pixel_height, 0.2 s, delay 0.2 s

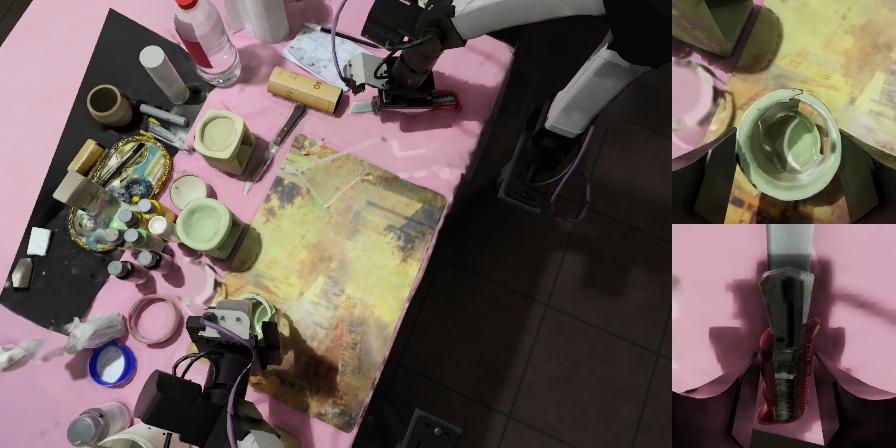R 144 773 420, -17 99 -1, -9 0 100, 43. L -141 717 7, 7 51 86, 100 -2 -7, 75. Camera 787, 0 98 22, 100 0 0

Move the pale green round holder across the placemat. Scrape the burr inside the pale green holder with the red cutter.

R414094045499471499457 L251308118499504498459
